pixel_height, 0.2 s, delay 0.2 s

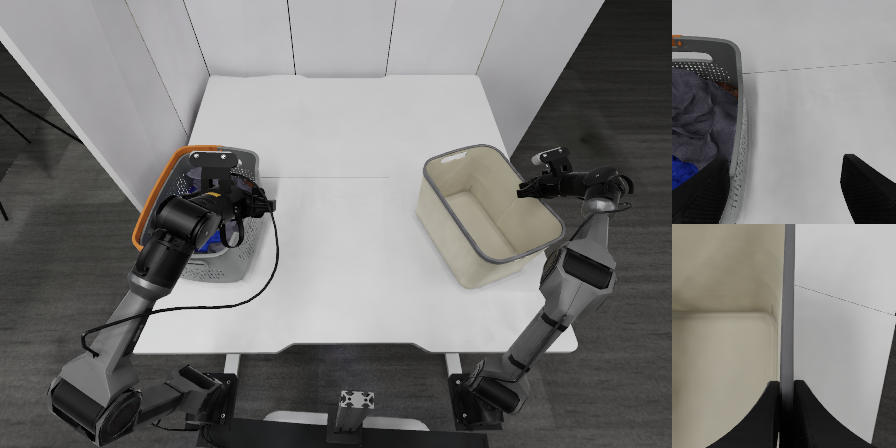R 523 753 611, -23 77 60, 94 2 33, 6. L -181 552 425, 12 67 73, 99 -4 -13, 64. Camera 953, 0 84 54, 100 0 0

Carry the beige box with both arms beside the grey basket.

R521188199500504499494 L255187402499501500499
